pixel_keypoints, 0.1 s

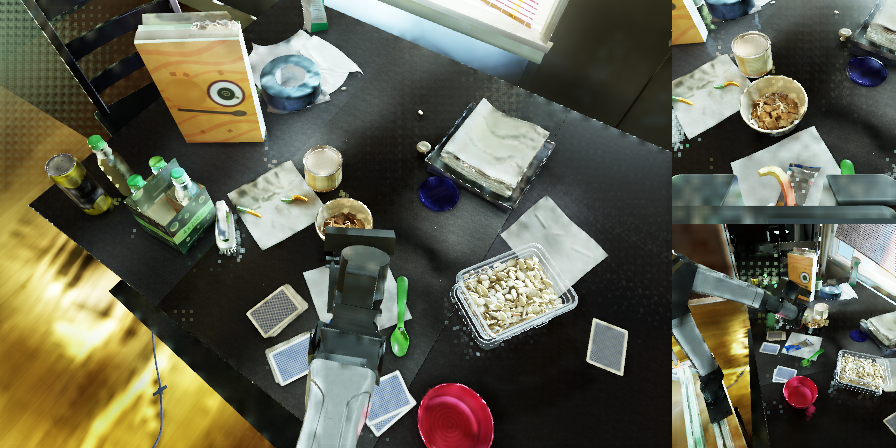R 26 104 708, 3 -35 94, 100 6 -1, 16. Camera 805, -1 -49 -87

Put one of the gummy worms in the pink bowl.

R524697463526628471545637466
